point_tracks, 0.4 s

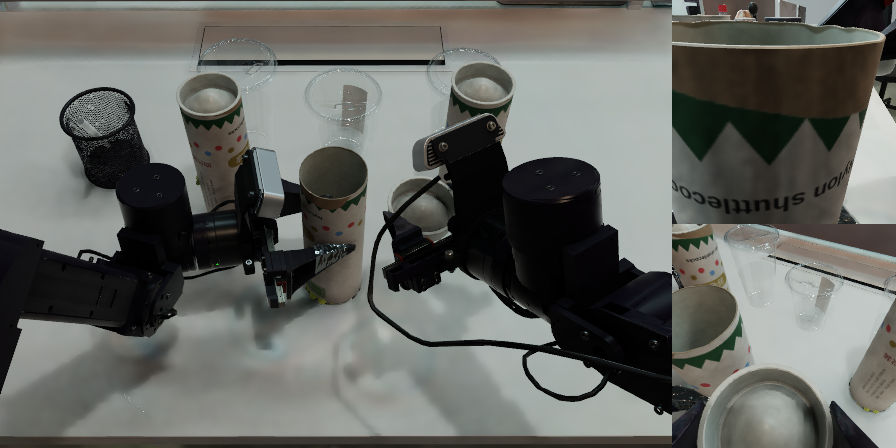R 81 -17 644, -46 -35 82, 86 -39 32, 66. L 0 -1 727, 98 -14 15, 21 79 -58, 65. Camera 702, -1 -59 -81
0: (510.7, 256.6, 0.546)
1: (385.1, 224.1, 0.631)
2: (461.8, 188.7, 0.658)
10: (220.5, 240.1, 0.709)
11: (345.0, 256.5, 0.703)
12: (328.3, 192.2, 0.751)

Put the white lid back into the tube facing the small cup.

0: (444.5, 173.6, 0.518)
1: (338.0, 155.3, 0.609)
2: (379.1, 134.2, 0.624)
10: (220.5, 240.3, 0.709)
11: (340.8, 240.3, 0.714)
12: (332.1, 207.2, 0.740)
